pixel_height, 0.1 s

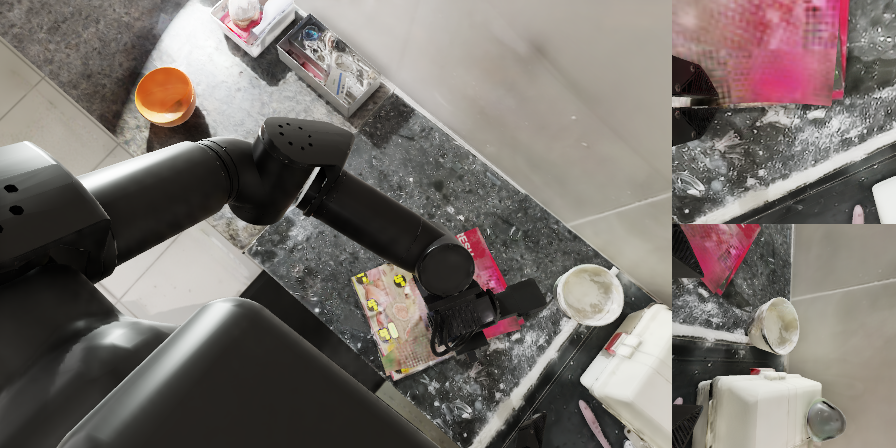R 377 756 -200, 45 56 69, 82 4 -57, 103. L 240 880 -89, 23 93 -29, 29 -35 -89, 8. Camera 903, 0 99 17, 100 0 0

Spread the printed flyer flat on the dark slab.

R571425148500500500500 L461346024500500500492
